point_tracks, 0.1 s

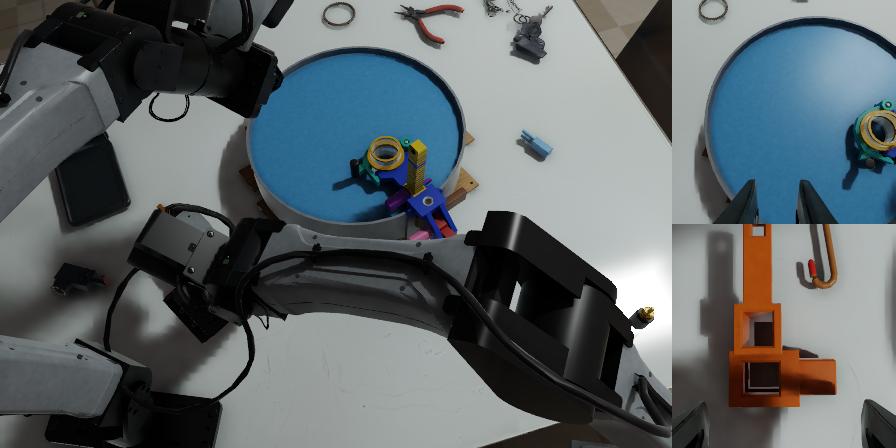R -145 77 749, -27 11 95, 71 -65 28, 74. L -78 -165 670, 41 -14 90, 83 47 -30, 20. Camera 737, -7 -47 -88
0: (229.5, 284.6, 0.634)
1: (189.6, 312.6, 0.736)
2: (247.8, 261.1, 0.762)
10: (199.4, 64.9, 0.562)
11: (280.5, 82.3, 0.664)
12: (251.7, 68.0, 0.676)

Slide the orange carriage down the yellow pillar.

0: (228.5, 282.7, 0.650)
1: (187.5, 311.0, 0.750)
2: (247.5, 259.0, 0.778)
10: (199.6, 65.2, 0.562)
11: (280.3, 82.2, 0.664)
12: (251.9, 68.1, 0.676)
